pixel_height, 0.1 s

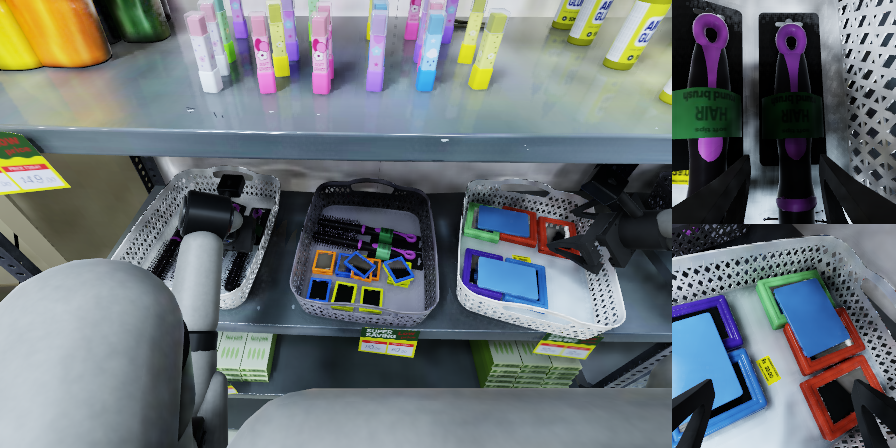R 399 418 394, -38 67 64, 69 -26 68, 86. L -199 521 469, 8 82 56, 99 -2 -11, 43. Base. Camera 547, 0 72 70, 100 0 0

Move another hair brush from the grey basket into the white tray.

R568230129500500500501 L242238026500500500501 B500500500
